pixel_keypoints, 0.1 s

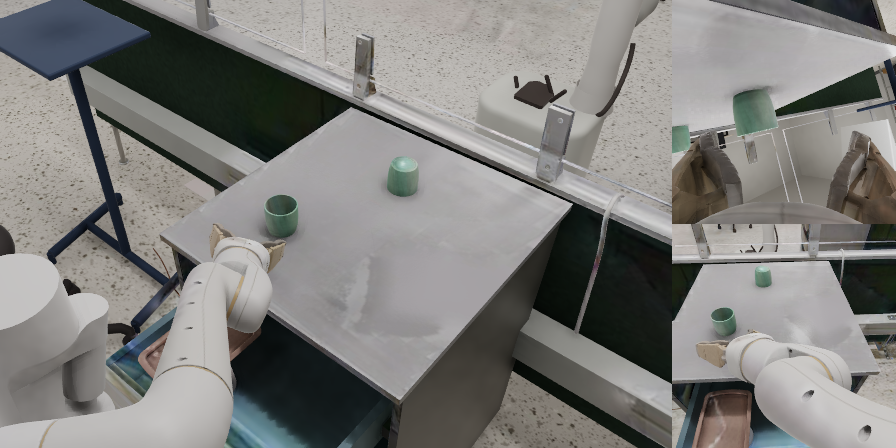R -160 26 1213, -2 -28 96, -97 -24 -9, 115. Camera 914, 0 -74 -67

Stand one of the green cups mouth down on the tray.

R423548530468510518395498526
